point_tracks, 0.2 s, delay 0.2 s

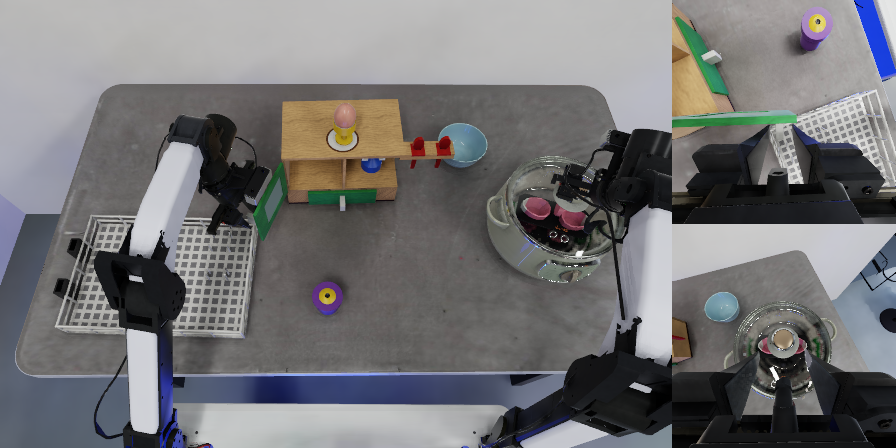R 451 -58 794, 18 -9 98, 94 31 -15, 63. L -174 -13 894, 29 53 80, -37 83 -42, 32. Camera 915, 1 -46 -89
0: (617.7, 193.5, 0.677)
1: (564.7, 184.9, 0.800)
2: (612.3, 198.8, 0.788)
10: (220.2, 181.6, 0.799)
11: (243.7, 228.5, 0.883)
12: (255.3, 207.3, 0.905)

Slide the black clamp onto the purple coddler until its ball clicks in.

0: (617.8, 193.4, 0.676)
1: (564.6, 184.9, 0.800)
2: (612.4, 198.9, 0.788)
10: (198.9, 179.4, 0.781)
11: (226.5, 223.9, 0.871)
12: (238.2, 201.8, 0.890)
